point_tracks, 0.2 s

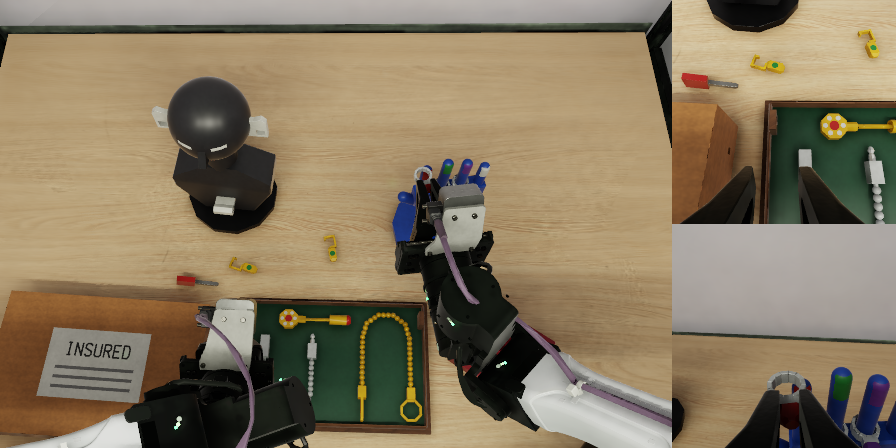R 109 -38 731, -14 -88 46, 99 -11 7, 11. L -121 148 764, 0 -37 93, 100 3 1, 25. Camera 871, 1 -40 -92
0: (450.8, 285.3, 0.675)
1: (415.5, 193.3, 0.729)
2: (441.0, 190.4, 0.732)
10: (221.5, 405.8, 0.652)
11: (256.6, 344.3, 0.764)
12: (220.6, 343.3, 0.764)

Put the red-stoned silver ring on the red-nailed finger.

0: (451.6, 277.3, 0.679)
1: (424.2, 183.1, 0.729)
2: (440.8, 181.9, 0.731)
10: (221.5, 405.7, 0.652)
11: (256.5, 344.2, 0.764)
12: (220.5, 343.2, 0.764)
